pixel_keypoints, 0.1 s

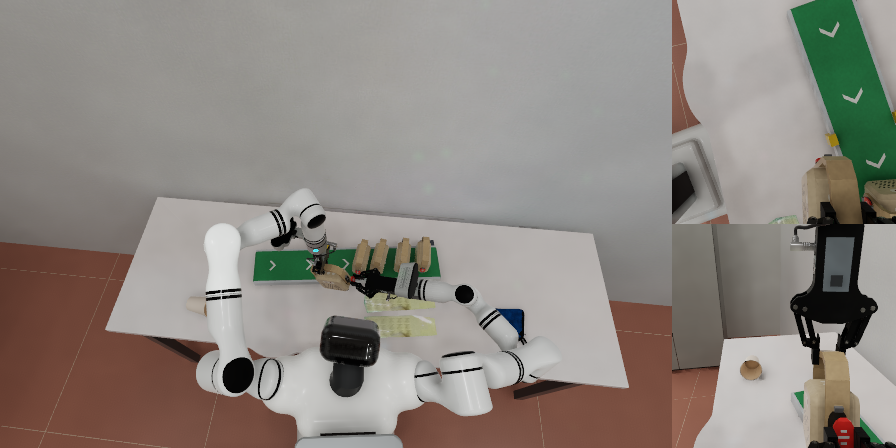R 60 171 1189, -86 -6 50, 32 -84 44, 17. L -39 130 1184, 6 50 86, 32 -83 46, 22. Camera 1398, -2 -49 -87

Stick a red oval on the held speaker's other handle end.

R555592502517590504520578500 L483538500488560496486568504
